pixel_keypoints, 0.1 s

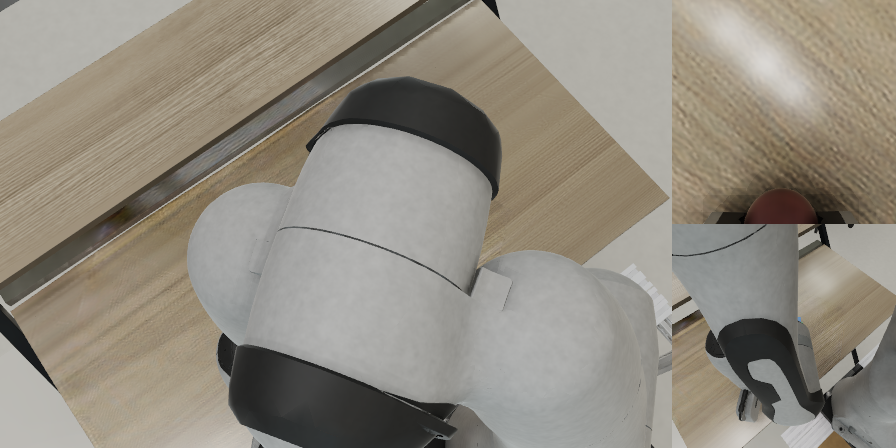R -49 212 1038, 10 35 93, 22 -92 32, 31. Camera 1067, 0 -33 -95

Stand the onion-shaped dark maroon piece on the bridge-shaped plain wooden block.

R441715472454770475462715474
